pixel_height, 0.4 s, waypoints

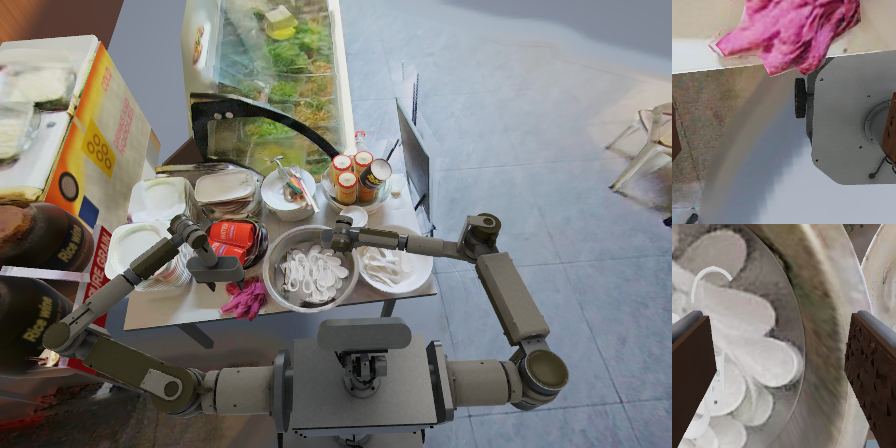R 4 1229 649, -2 98 21, 100 0 8, 51. L -376 1157 475, 0 100 -3, 100 0 2, 84. Camera 1385, -1 85 52, 100 2 0

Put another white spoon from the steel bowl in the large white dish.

R328256137500500500499 L227286228500500500499
